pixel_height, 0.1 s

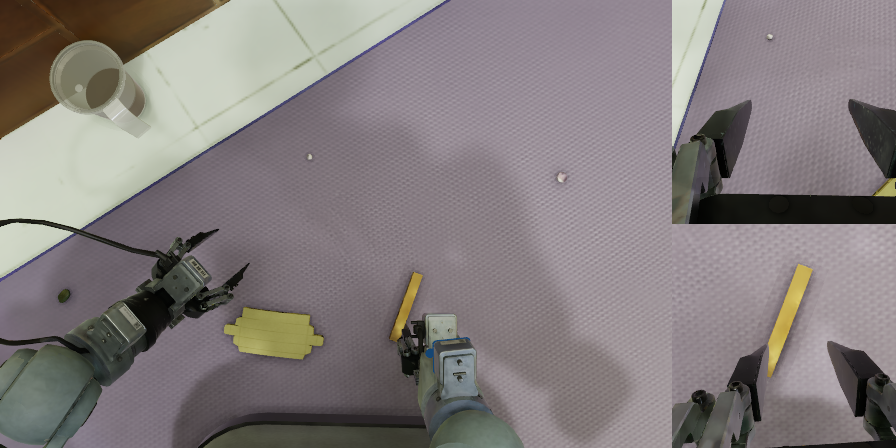R 110 763 -119, -4 95 30, 100 2 7, 44. L -182 697 5, 46 73 51, 67 10 -74, 67. Camera 860, -3 100 6, 100 3 0

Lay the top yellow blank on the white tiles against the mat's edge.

R404336063489498497499 L239272139494526509499
